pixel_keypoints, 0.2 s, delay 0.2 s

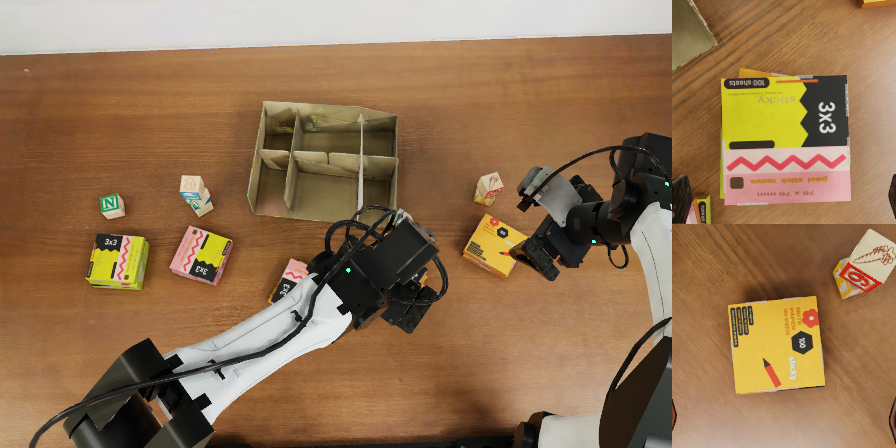R 295 9 828, -36 8 93, 63 -71 30, 100. L 77 83 827, 26 2 96, 80 55 -23, 100. Camera 899, 1 -37 -93

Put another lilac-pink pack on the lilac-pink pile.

R761500500 L537593500587614502518544499
